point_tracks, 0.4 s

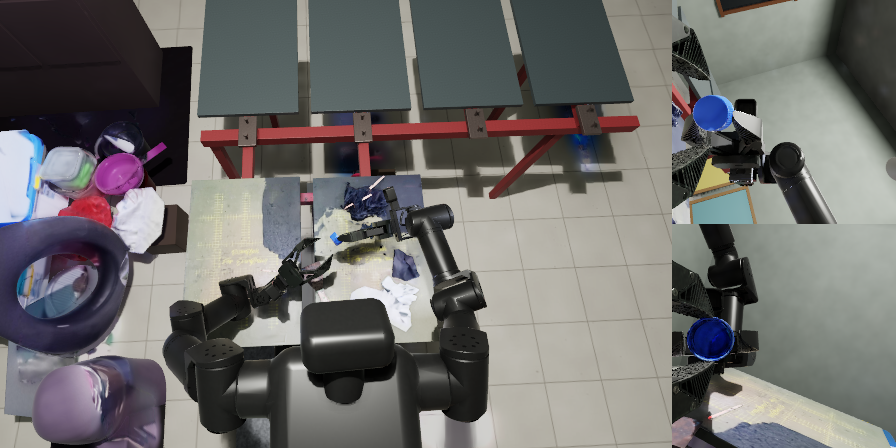R 10 49 1219, -97 22 -8, -8 0 100, 39. L -29 69 1214, 79 -61 -6, 62 78 7, 61. Camera 1337, 1 -31 -95
0: (376.1, 230.9, 1.229)
1: (339.9, 239.9, 1.190)
2: (338.2, 239.2, 1.248)
10: (296.4, 269.7, 1.222)
11: (334.6, 256.4, 1.217)
12: (318.5, 236.0, 1.212)

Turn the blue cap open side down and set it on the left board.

0: (376.0, 230.4, 1.228)
1: (339.5, 239.4, 1.197)
2: (338.3, 238.9, 1.237)
10: (297.7, 268.4, 1.223)
11: (335.9, 255.1, 1.218)
12: (319.5, 234.6, 1.213)
